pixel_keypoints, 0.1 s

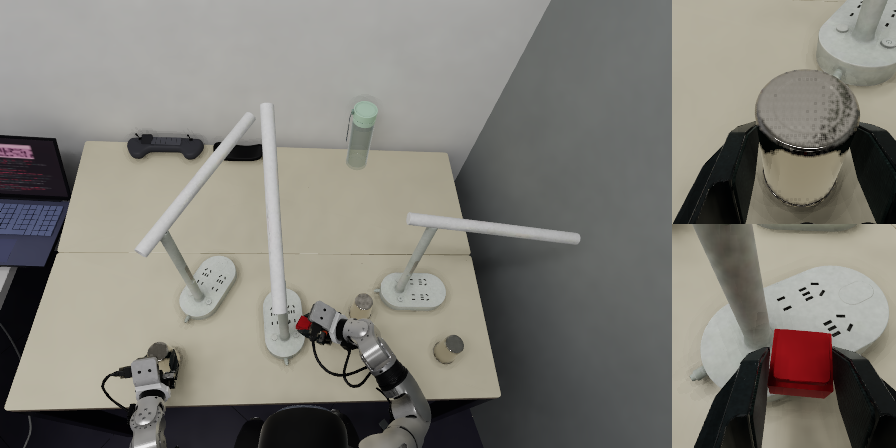R -74 237 960, -84 2 55, 32 -79 52, 33. L -391 294 908, -19 -54 82, 98 -11 15, 49. Camera 1023, 8 -52 -85

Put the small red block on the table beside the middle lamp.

R524672502478670509485646502 L316768500339693499313700501
